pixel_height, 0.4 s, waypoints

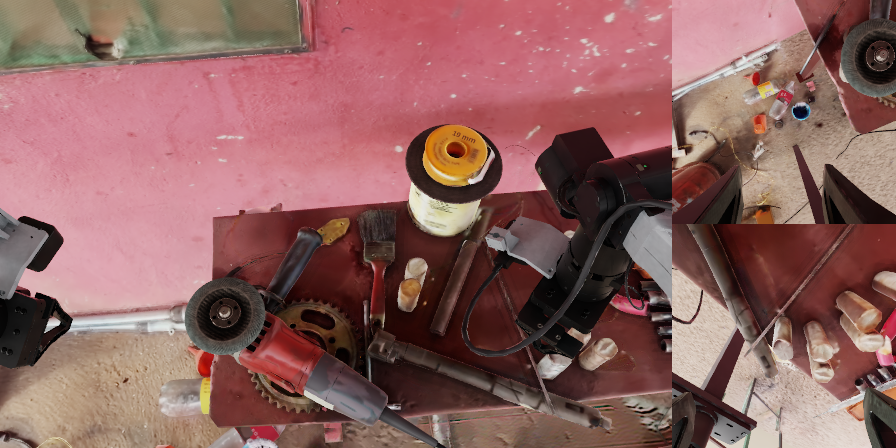R 249 665 255, 4 100 -6, 63 2 78, 97. L -322 602 231, 15 92 37, 94 -1 -34, 48. Camera 844, -2 87 49, 100 2 0

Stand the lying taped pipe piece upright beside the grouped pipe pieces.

R564307191505500505501 L041316243500500500499
